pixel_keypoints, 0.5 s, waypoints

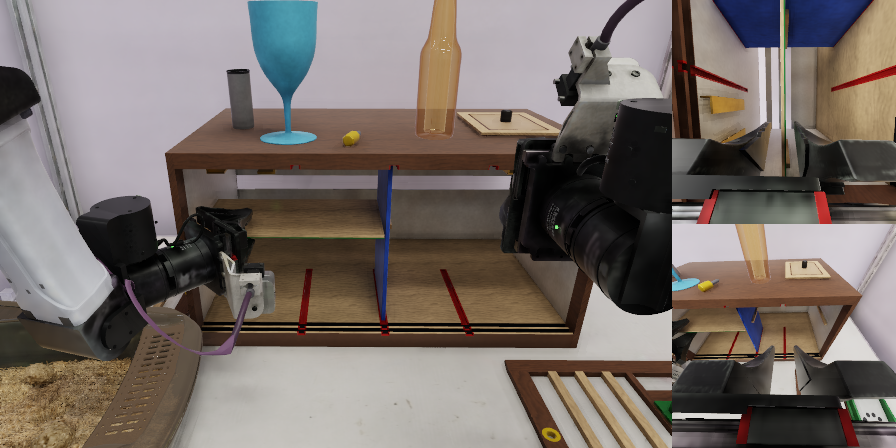R 191 -16 459, 1 -41 91, 100 0 -1, 31. L -122 7 634, 71 -28 64, -1 91 41, 39. Camera 425, 0 -92 -40

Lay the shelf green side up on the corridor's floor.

R746563500666476500713476500 L342547519422536518420474517
